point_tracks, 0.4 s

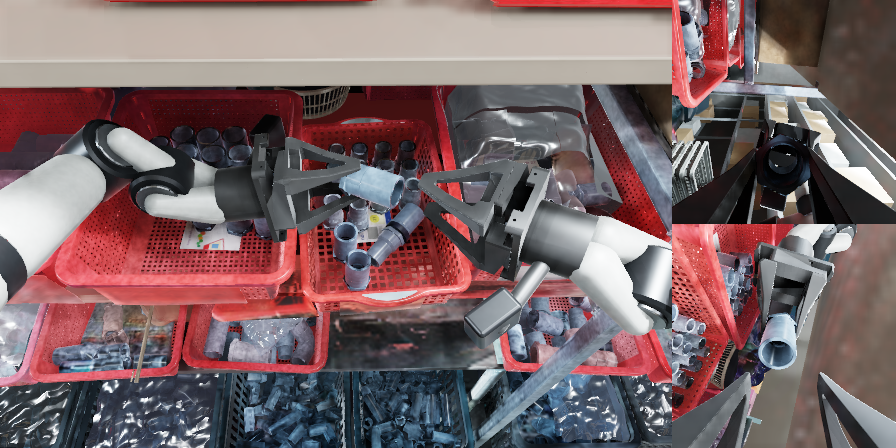R 94 -24 448, -84 -33 44, -26 -47 -84, 49. L 15 -46 490, 99 -12 -5, -12 -66 -74, 35. Camera 600, 1 -58 -81
0: (567.5, 242.7, 0.396)
1: (437.3, 216.1, 0.477)
2: (431.5, 178.5, 0.419)
10: (236.9, 194.1, 0.496)
11: (347.9, 159.5, 0.469)
12: (353.0, 198.4, 0.510)

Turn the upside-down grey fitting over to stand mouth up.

0: (526.2, 237.0, 0.413)
1: (407.5, 211.7, 0.495)
2: (398.3, 173.9, 0.436)
10: (237.5, 194.0, 0.496)
11: (350.2, 172.5, 0.482)
12: (352.1, 186.6, 0.497)
